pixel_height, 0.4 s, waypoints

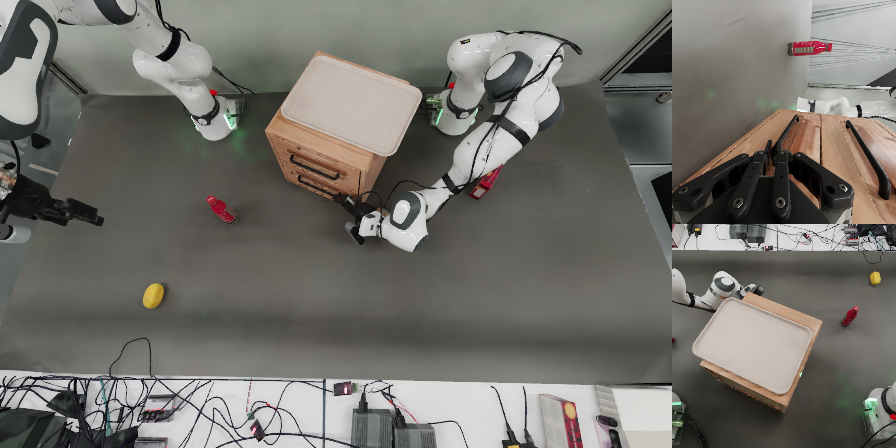R -31 950 440, -74 33 59, -32 -94 13, 13. Camera 1046, -3 94 34, 100 4 0

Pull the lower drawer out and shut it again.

R337198097500500500540
